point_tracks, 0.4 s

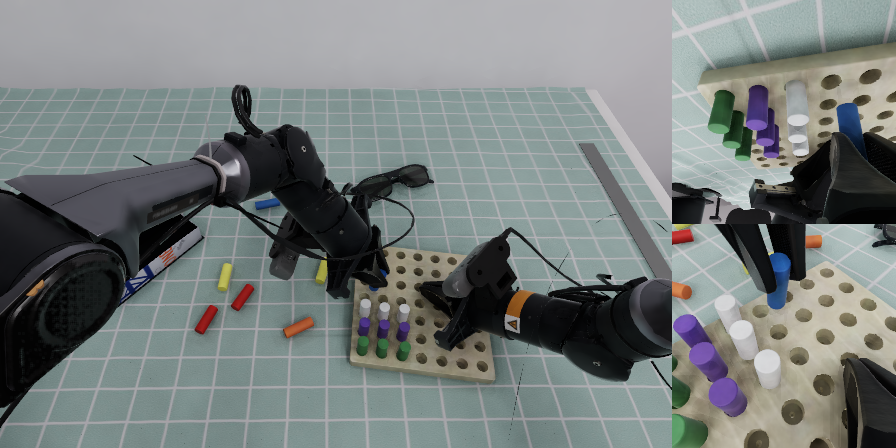R 131 93 608, -62 -10 78, 69 -55 47, 0. L 54 66 577, 52 61 60, 23 -77 59, 12. Camera 554, 2 -63 -78
0: (511.0, 314.0, 0.514)
1: (426.3, 295.7, 0.603)
2: (434.7, 286.7, 0.612)
10: (328.8, 218.0, 0.505)
11: (378.9, 264.5, 0.586)
12: (374.6, 284.7, 0.568)

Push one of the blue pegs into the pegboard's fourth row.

0: (510.8, 314.6, 0.515)
1: (426.8, 298.2, 0.605)
2: (435.1, 289.2, 0.614)
10: (333.7, 225.4, 0.506)
11: (383.2, 274.7, 0.583)
12: (380.4, 287.6, 0.571)
